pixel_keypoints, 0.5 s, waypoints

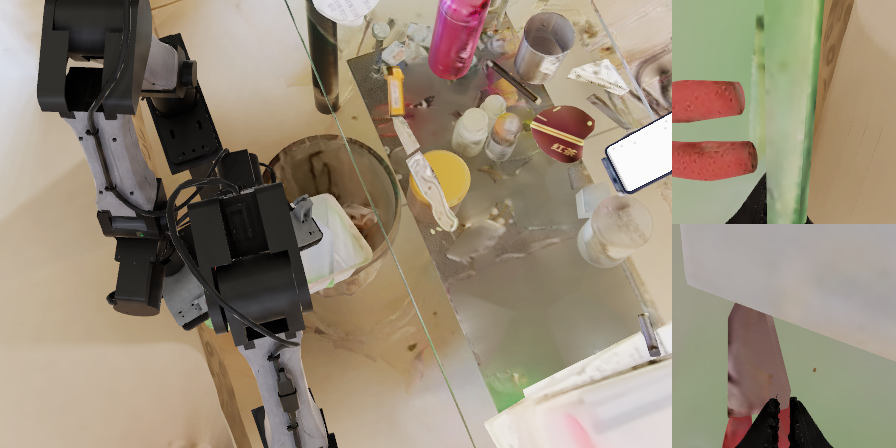R -117 61 1237, -5 30 95, 52 82 -23, 8. L -209 80 1222, 19 38 91, -86 51 -3, 2. Camera 1247, 0 -33 -94

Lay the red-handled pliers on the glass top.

R435498444434527449441545450 L327544498353586500364577500
